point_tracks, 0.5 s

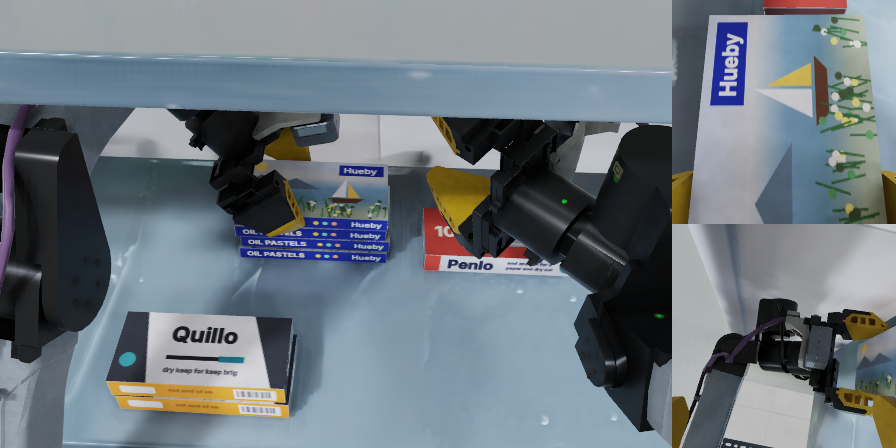R 84 -67 564, -67 -56 49, 16 54 83, 93. L -40 -36 725, 62 57 54, -5 71 -70, 84. Camera 558, 0 -70 -72
0: (562.4, 224.0, 0.505)
1: (437.4, 92.4, 0.518)
2: (442.4, 181.4, 0.611)
10: (215.3, 113.3, 0.661)
11: (293.3, 224.6, 0.689)
12: (301.8, 156.8, 0.762)

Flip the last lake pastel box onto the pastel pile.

0: (562.4, 224.0, 0.505)
1: (437.3, 92.4, 0.517)
2: (442.5, 181.4, 0.611)
10: (216.0, 109.7, 0.659)
11: (296.5, 206.5, 0.702)
12: (301.8, 164.6, 0.746)
